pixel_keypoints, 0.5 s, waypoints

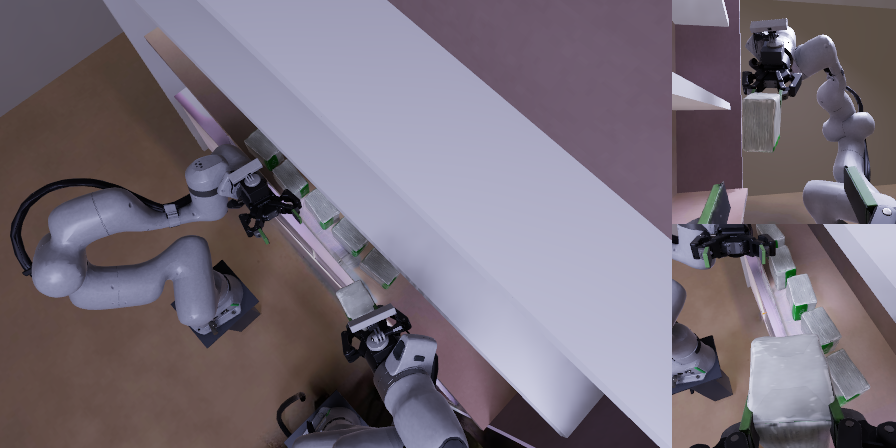R 53 181 897, -31 -44 84, 88 -48 7, 51. L -122 18 1027, 55 63 -55, -83 50 -26, 88. Camera 1237, 0 -28 -96

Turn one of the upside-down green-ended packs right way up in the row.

R522683583519660597530649588 L410385572419454628452421621
